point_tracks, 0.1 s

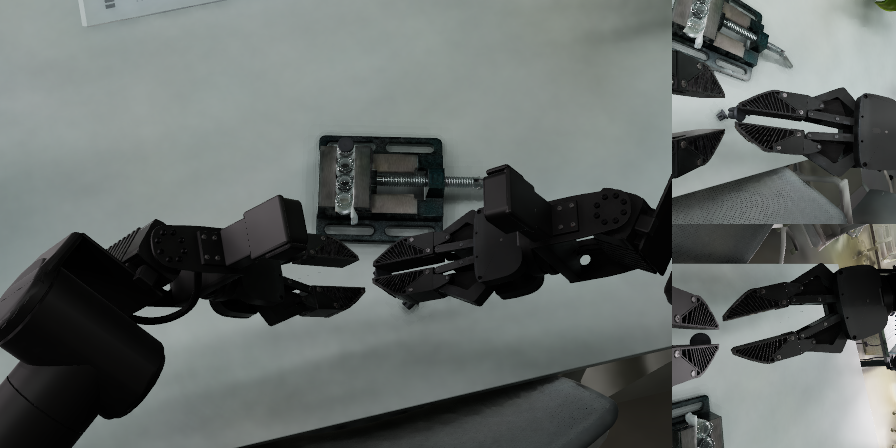R 54 46 986, -83 20 52, 5 -90 42, 15. L 11 54 983, 73 8 68, 19 93 -31, 31. Camera 1095, 0 -32 -95
0: (496.7, 247.5, 0.923)
1: (388.4, 285.0, 0.978)
2: (389.3, 253.5, 0.993)
10: (253.6, 271.5, 0.902)
11: (351.3, 301.2, 0.975)
12: (341.8, 253.6, 0.991)

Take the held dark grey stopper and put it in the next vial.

0: (496.7, 247.5, 0.923)
1: (388.5, 280.5, 0.980)
2: (389.2, 257.8, 0.991)
10: (247.4, 271.7, 0.901)
11: (345.2, 301.7, 0.975)
12: (335.3, 253.5, 0.992)
